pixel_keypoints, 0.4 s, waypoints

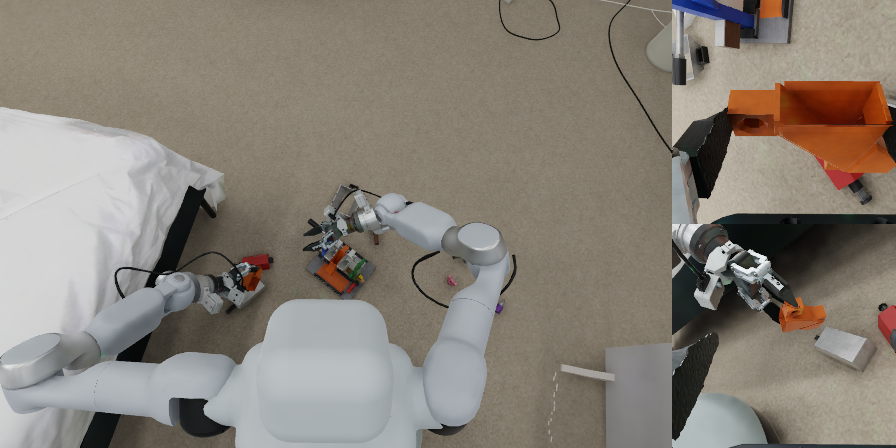R -102 59 1256, -92 35 14, -2 -42 91, 100. L -261 177 1313, 56 -1 83, -44 84 32, 82. Camera 1495, 0 -34 -94

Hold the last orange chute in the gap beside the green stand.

R502511501466545485465519495 L402580491431589482438554482
